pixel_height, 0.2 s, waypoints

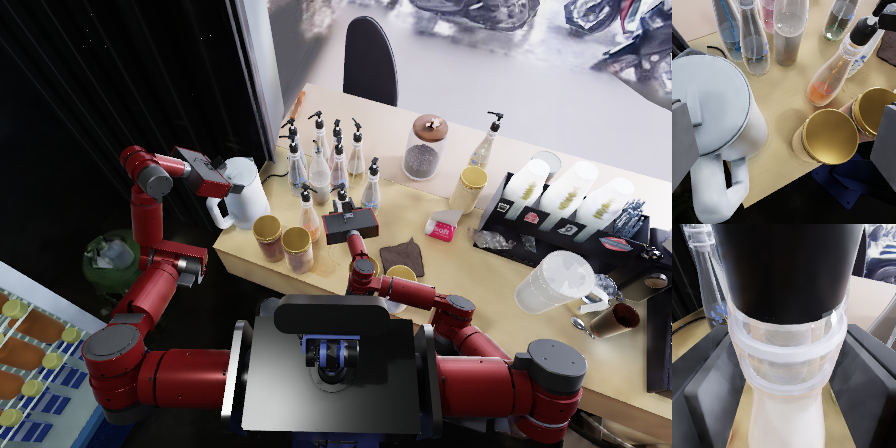R 19 1021 674, -18 33 93, 98 -1 19, 39. L -292 877 662, 51 77 39, 65 -5 -76, 78. Camera 1232, 0 86 51, 100 0 0

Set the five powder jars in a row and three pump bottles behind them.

R343205207500500500480 L230179355500500500500
